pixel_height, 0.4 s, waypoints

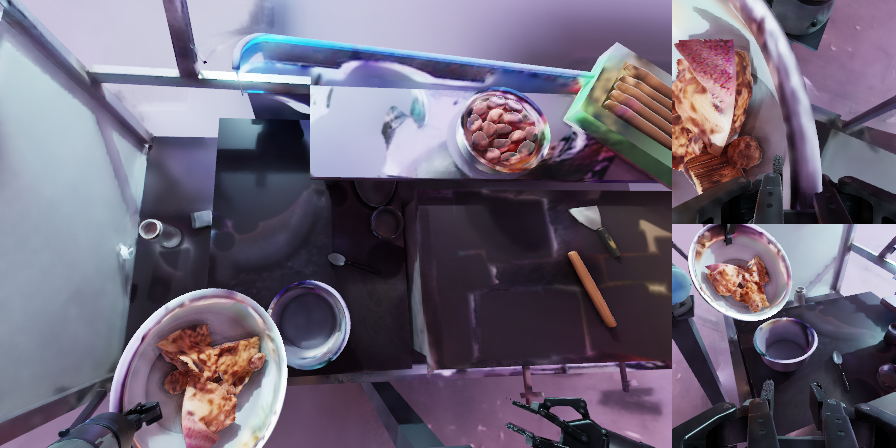R 372 580 -215, -73 64 25, 33 0 95, 34. L -316 632 -211, -20 98 -4, -91 -20 -36, 17. Camera 993, 8 97 22, 100 -8 0

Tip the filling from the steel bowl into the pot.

R518417413500500500499 L133410370498499505483
